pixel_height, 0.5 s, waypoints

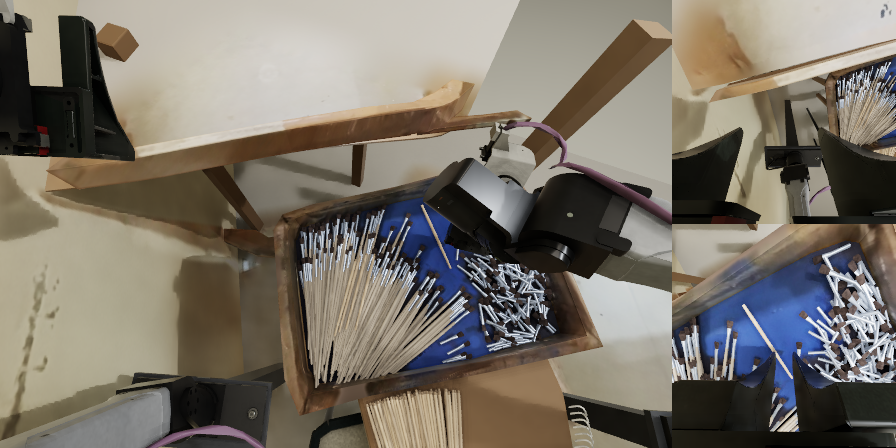R 189 514 177, 8 84 54, 97 7 -24, 19. L -257 258 180, 4 88 48, 100 0 -8, 87. Camera 577, -3 94 34, 100 3 0

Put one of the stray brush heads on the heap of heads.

R459232047499501495501 L079144320500500500500
